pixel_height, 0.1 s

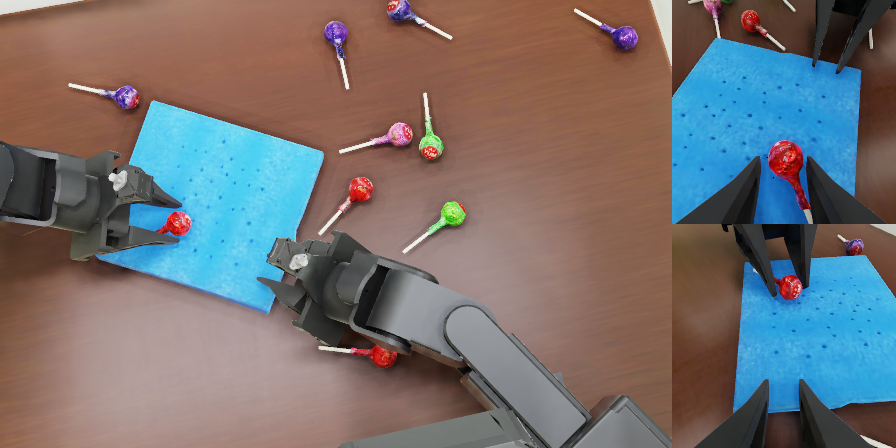R -65 1025 201, -76 56 33, 39 -1 92, 23. L -175 1023 253, 77 64 -3, -3 -1 -100, 35. Camera 1055, 0 97 24, 100 0 0

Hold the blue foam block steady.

R275270028499500499501 L171218044502501498501
